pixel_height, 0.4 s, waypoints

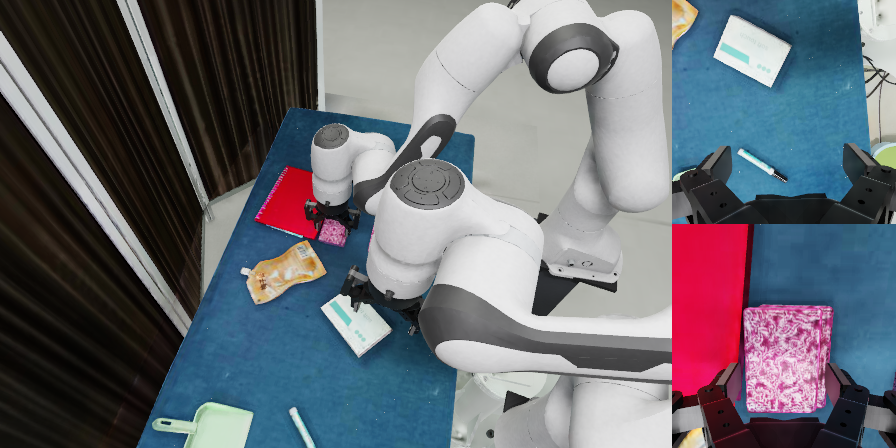R -2 950 650, 1 100 1, 97 0 -22, 66. L 81 662 285, -3 100 0, 92 3 -40, 85. Camera 975, 0 82 57, 100 -1 0

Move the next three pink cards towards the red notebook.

R332229024499500501499
